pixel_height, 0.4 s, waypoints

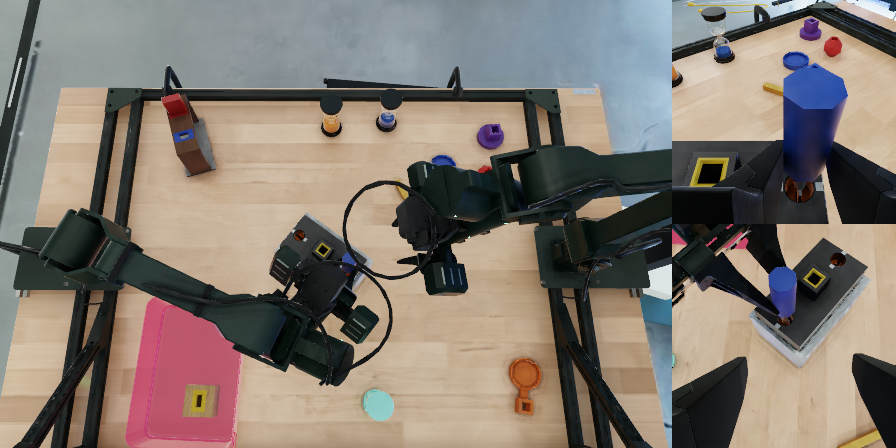R 96 687 194, -59 81 -6, -10 0 100, 54. L 12 769 172, 53 49 69, 79 1 -62, 22. Camera 932, -1 95 31, 100 1 0

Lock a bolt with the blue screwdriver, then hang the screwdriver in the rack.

R402242245500500500501 L345269159501501500478
